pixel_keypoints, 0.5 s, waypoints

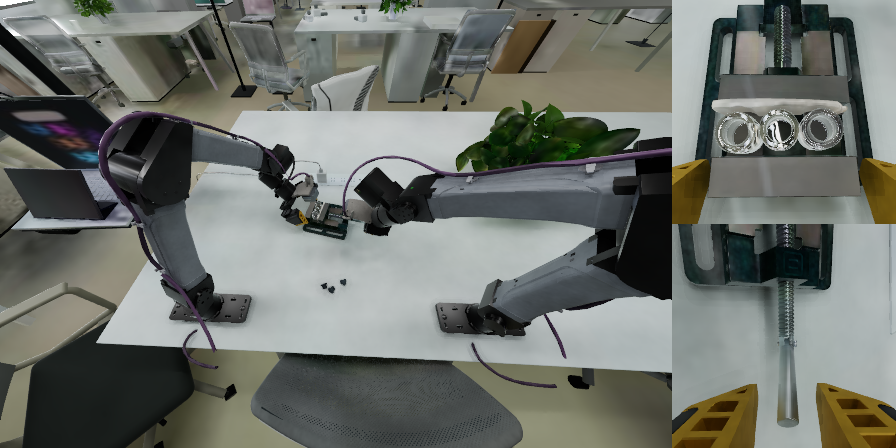R 109 -11 580, -12 10 99, 23 -97 12, 32. L -91 -48 654, 64 56 53, -26 80 -53, 91. Camera 554, -2 -55 -83

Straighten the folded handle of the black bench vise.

R551487497533504498537485496 L447445498470496505478463496
